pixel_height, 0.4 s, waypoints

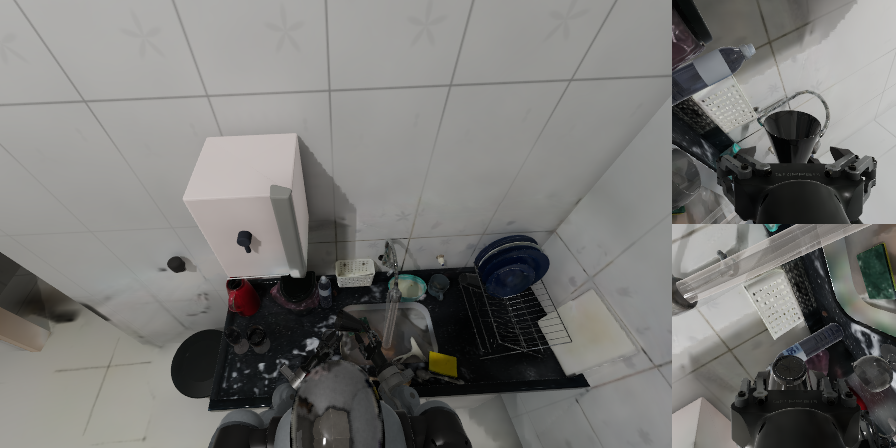R 59 1137 439, -45 13 88, -39 86 -33, 54. L -13 1131 422, 64 -24 73, 23 -84 -49, 101. Camera 1326, -2 77 64, 100 2 0

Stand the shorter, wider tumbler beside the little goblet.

R359327189500500500460 L347320207500499499493
